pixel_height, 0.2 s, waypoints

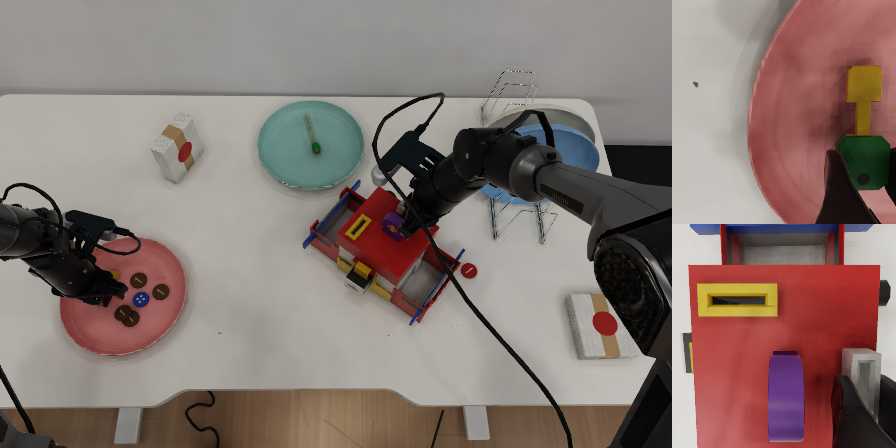R 133 713 374, -21 97 15, 62 2 78, 15. L -365 821 276, 0 100 -3, 97 -1 -25, 28. Camera 854, 2 90 44, 100 -2 0

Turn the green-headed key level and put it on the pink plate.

R416211141503500499485 L095296031500500500472
